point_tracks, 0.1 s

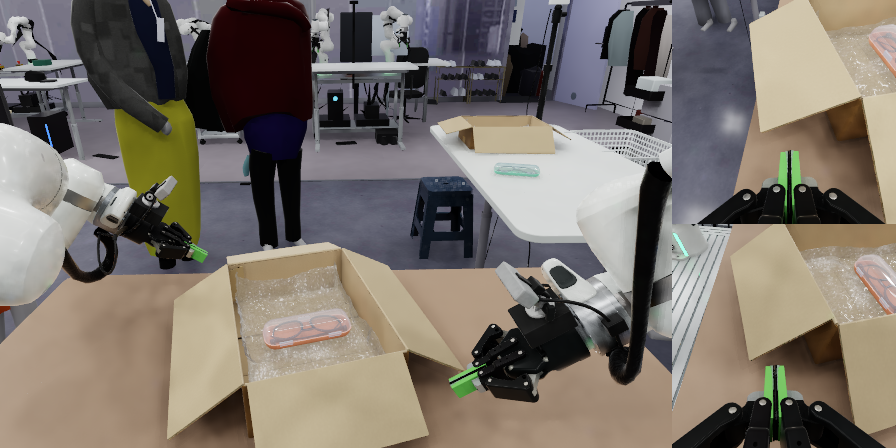R 173 220 616, -83 52 20, -3 -41 91, 1. L -297 68 980, 82 49 31, 10 41 -91, 0. Camera 554, -1 -91 -41
0: (543.3, 343.8, 0.592)
1: (464.7, 390.4, 0.607)
2: (460.3, 379.3, 0.626)
10: (147.4, 228.5, 0.942)
11: (198.9, 257.3, 0.971)
12: (200.4, 253.0, 0.989)

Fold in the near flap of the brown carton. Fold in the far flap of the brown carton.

0: (543.6, 350.6, 0.596)
1: (464.3, 394.9, 0.610)
2: (460.1, 384.0, 0.628)
